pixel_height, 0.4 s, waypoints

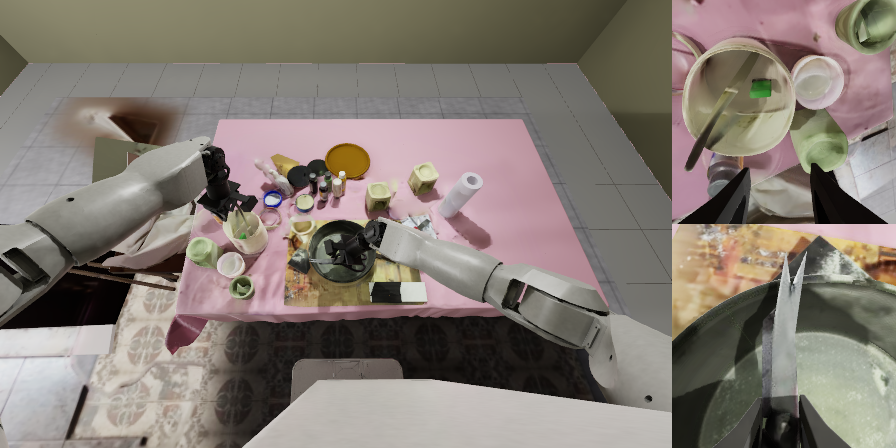R 4 875 320, -60 79 -11, -20 -1 98, 23. L -317 695 398, -9 98 -17, -33 -19 -92, 37. Base. Head 0 62. Camera 930, 1 89 46, 100 -1 0

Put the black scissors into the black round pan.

R334260056500500500477 L227214235500500500501 B500500500
